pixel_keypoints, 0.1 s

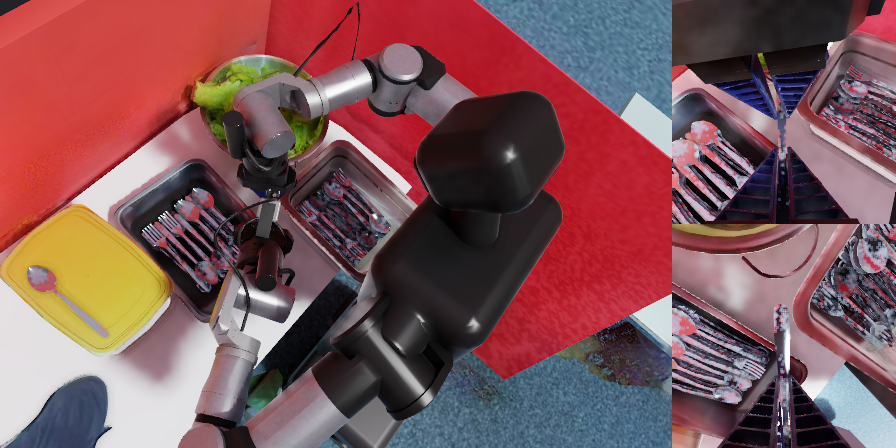R -150 -55 1080, -8 38 92, 99 14 3, 12. L -155 -11 1071, -4 -52 85, 97 19 16, 12. Camera 1176, 22 -36 -91

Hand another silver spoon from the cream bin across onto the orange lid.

R432425501425460501445464501 L427538500435494499427492501
